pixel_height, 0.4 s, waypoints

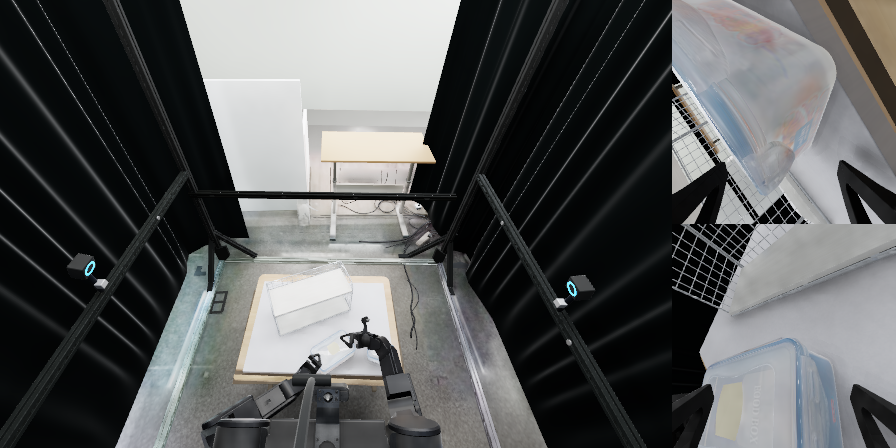R 88 1333 561, -80 47 37, 60 70 40, 99. L -76 1359 455, 32 58 75, -54 76 -36, 81. Camera 1412, 1 71 71, 100 -2 0

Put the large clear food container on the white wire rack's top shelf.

R344342060496499500487 L321357056501501498499
